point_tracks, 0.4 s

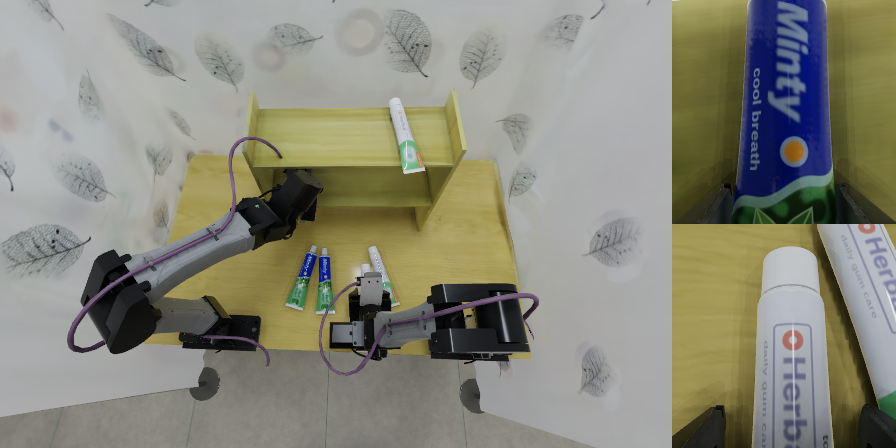R 85 182 877, 0 -39 92, 100 -4 -2, 51. L -87 -75 804, 9 -38 92, 99 16 -4, 38. Camera 896, -2 -40 -92
0: (371.6, 320.9, 0.766)
1: (354.2, 292.0, 0.878)
2: (380.4, 291.0, 0.876)
10: (290.1, 209.9, 0.693)
11: (312.5, 195.3, 0.803)
12: (289.4, 191.7, 0.805)

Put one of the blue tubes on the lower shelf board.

0: (370.6, 319.9, 0.767)
1: (353.1, 290.9, 0.878)
2: (378.8, 289.9, 0.877)
10: (291.9, 207.5, 0.694)
11: (308.6, 191.6, 0.803)
12: (300.8, 190.4, 0.804)
